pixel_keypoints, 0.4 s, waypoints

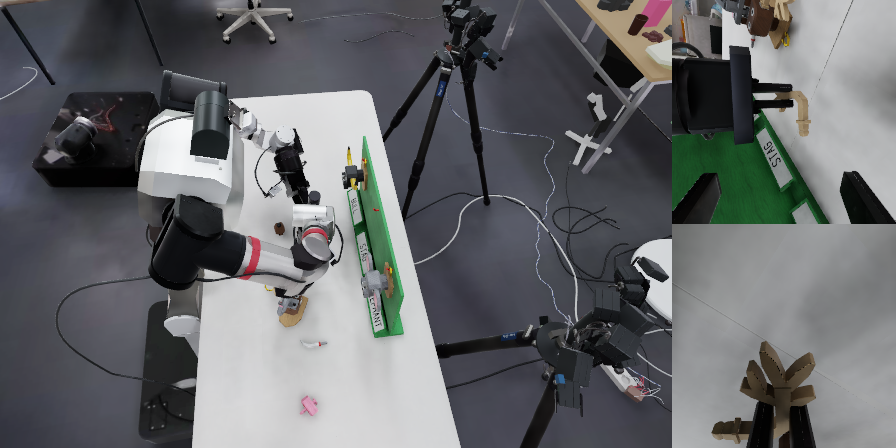R -92 75 1434, -11 42 90, -72 60 -36, 9. L -110 -64 1447, 34 94 -5, -30 16 94, 85. Camera 1285, 0 -57 -82

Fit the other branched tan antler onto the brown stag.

R474509500471523501467526504 L456425502464478505472468499
